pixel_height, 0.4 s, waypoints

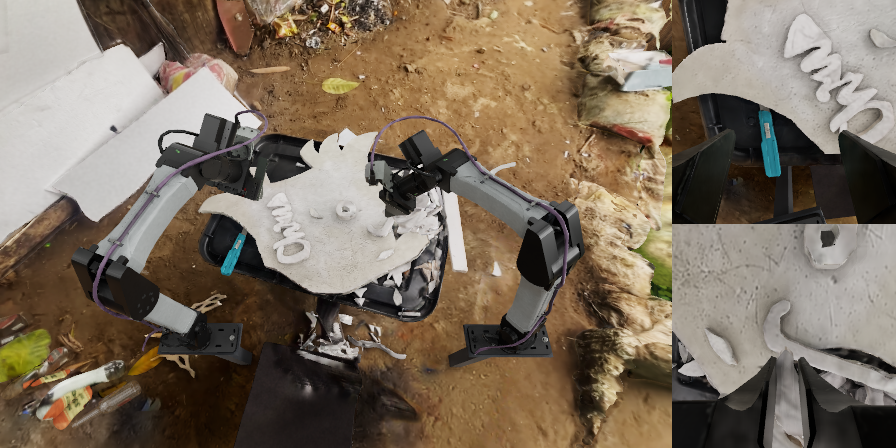R 120 821 460, -64 77 2, 12 8 99, 17. L -249 744 486, 18 86 49, 94 1 -35, 85. Camera 961, -2 89 46, 100 2 0

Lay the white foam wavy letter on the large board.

R339218106500541484485 L245188218500500500501
